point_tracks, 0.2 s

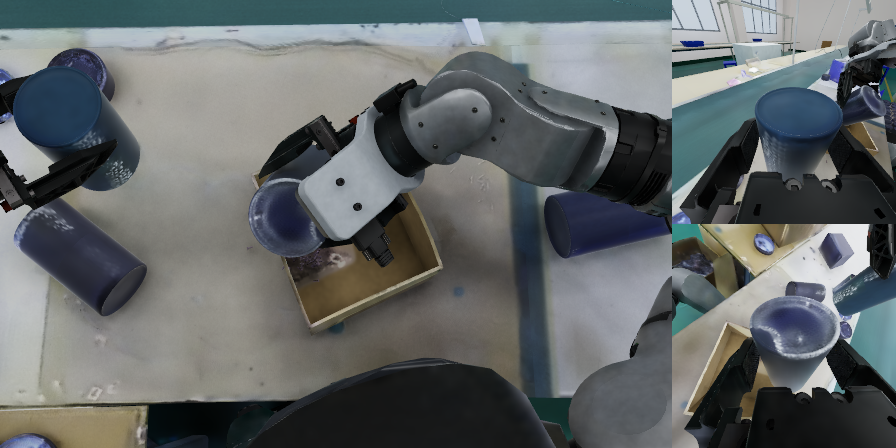R -32 -14 578, -72 38 58, -57 -80 -19, 64. L -194 -84 544, 80 -52 30, 58 79 -20, 63. Camera 717, 0 -23 -97
0: (412.3, 140.2, 0.508)
1: (325.4, 247.7, 0.585)
2: (265.2, 164.2, 0.570)
10: (-74.1, 193.3, 0.507)
11: (108.5, 155.8, 0.536)
12: (52.4, 73.0, 0.552)

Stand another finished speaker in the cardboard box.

0: (438.5, 121.1, 0.517)
1: (316.0, 215.8, 0.571)
2: (285.6, 135.1, 0.568)
10: (-74.2, 193.4, 0.507)
11: (103.2, 148.0, 0.537)
12: (57.3, 80.3, 0.551)
